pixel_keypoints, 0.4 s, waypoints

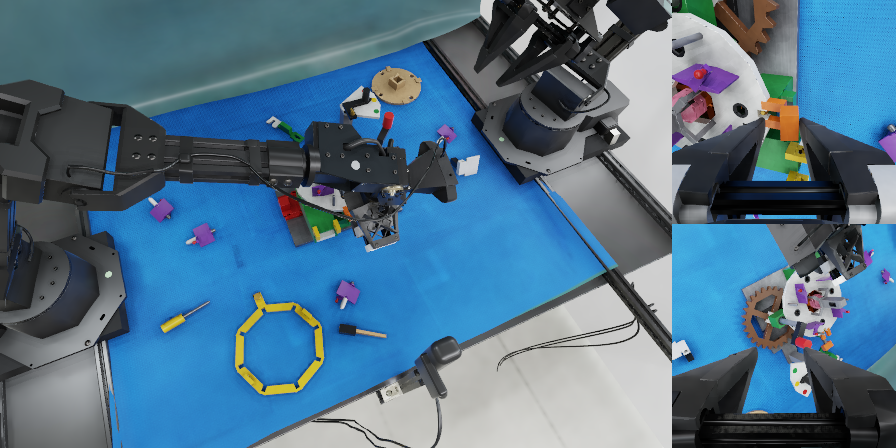R 215 -206 504, -52 63 58, -85 -30 -44, 36. L 33 -22 637, -14 19 97, 33 94 -13, 25. Camera 646, 2 -46 -89

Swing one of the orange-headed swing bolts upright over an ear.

R739140498674285500644252496 L533439510522488508513456508
